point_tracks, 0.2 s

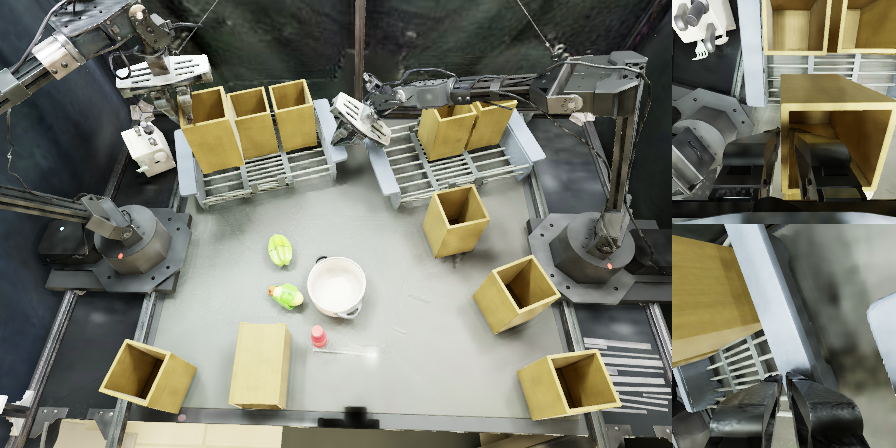R -3 -191 952, -60 25 76, 77 44 46, 2. L -284 -197 771, 4 48 88, 96 -25 9, 6. Camera 831, -3 -49 -87
0: (369.0, 118.4, 0.860)
1: (331.2, 138.9, 0.947)
2: (338.5, 143.9, 0.957)
10: (157.4, 67.1, 0.666)
11: (191.2, 117.5, 0.772)
12: (177.4, 120.6, 0.770)

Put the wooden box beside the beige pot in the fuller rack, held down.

0: (371.3, 125.3, 0.875)
1: (335.6, 146.8, 0.963)
2: (343.2, 151.7, 0.973)
10: (163.8, 88.0, 0.722)
11: (192.2, 133.3, 0.827)
12: (182.2, 135.5, 0.825)
